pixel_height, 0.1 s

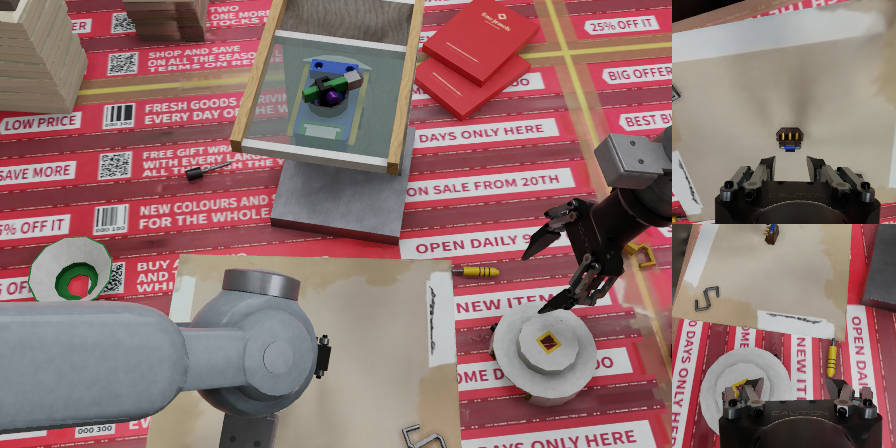R 230 762 377, -40 91 -7, -13 1 99, 70. L -46 784 303, 6 93 37, -99 0 17, 36. Camera 840, 0 86 51, 100 0 0

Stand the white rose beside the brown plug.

R560314081499484509509 L295350056500500500501
